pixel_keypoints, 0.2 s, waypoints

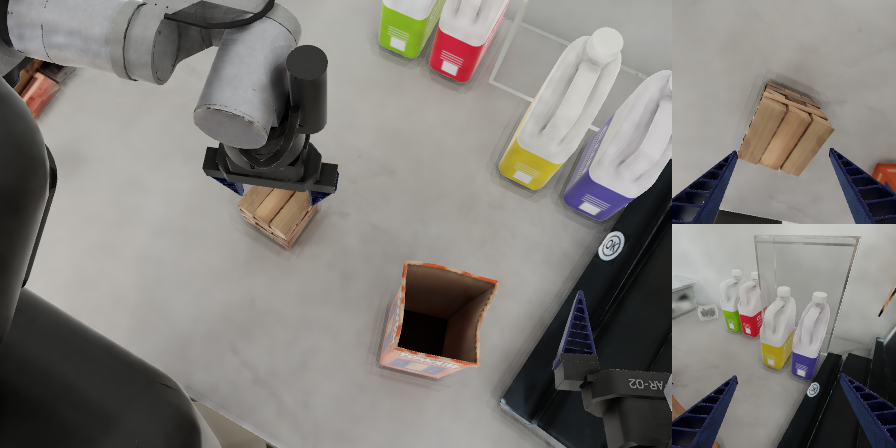R 293 77 601, 8 -84 53, 100 6 -6, 103. L -77 -39 805, 0 30 95, 99 14 -5, 93. Camera 852, 0 -30 -95

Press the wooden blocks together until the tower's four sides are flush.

L431398503479488494405419511
